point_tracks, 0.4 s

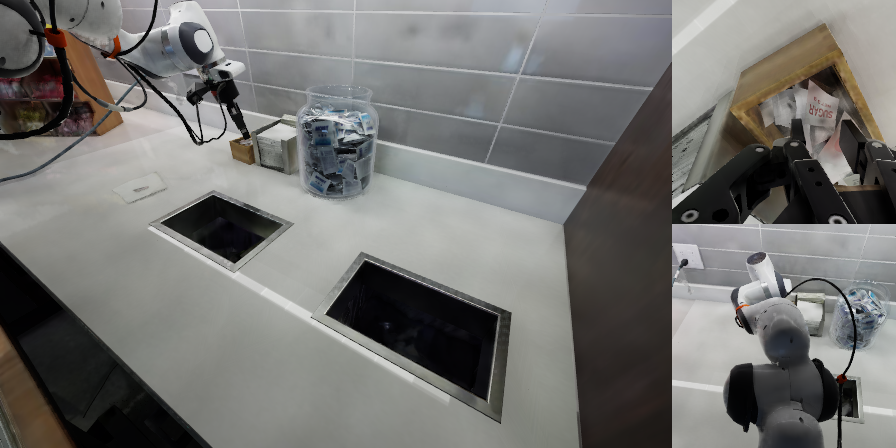R -301 -301 906, 23 71 67, -37 -57 73, 33. Camera 403, 2 -79 -61
0: (227.6, 96.6, 0.826)
1: (246.5, 136.1, 0.886)
2: (244.5, 131.0, 0.925)

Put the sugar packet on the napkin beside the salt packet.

0: (228.8, 96.2, 0.828)
1: (247.2, 135.8, 0.888)
2: (245.2, 130.6, 0.927)
